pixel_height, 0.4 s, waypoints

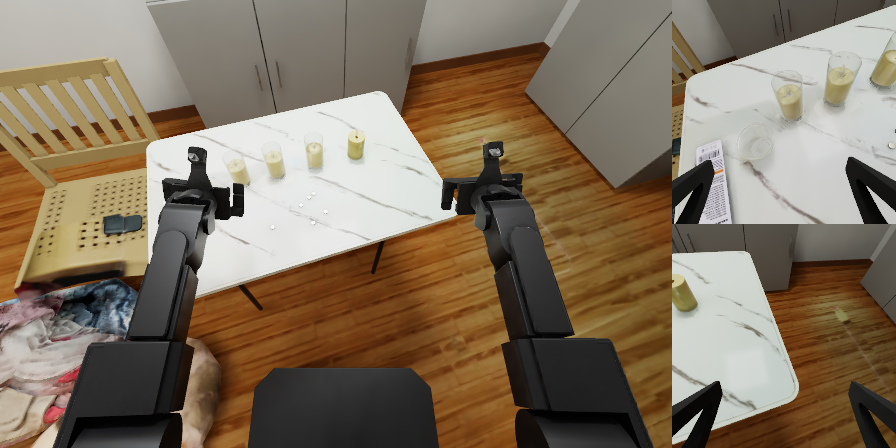R 288 508 396, 7 53 85, 99 -12 0, 99. L -264 517 388, -12 55 83, 99 17 3, 99. Base. Camera 686, 0 87 50, 100 0 0

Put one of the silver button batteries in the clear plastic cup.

B520500491
